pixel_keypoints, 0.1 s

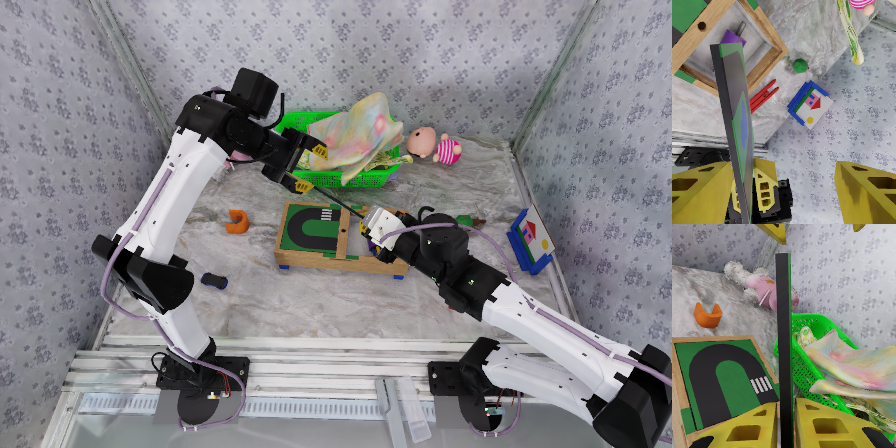R 59 -10 732, -69 -46 57, 53 -85 -4, 6. L -39 -105 714, 69 25 68, 47 -87 -16, 53. Camera 869, -1 -56 -83

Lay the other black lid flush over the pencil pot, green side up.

R570548521522508518526496514 L430384491490392487472445491
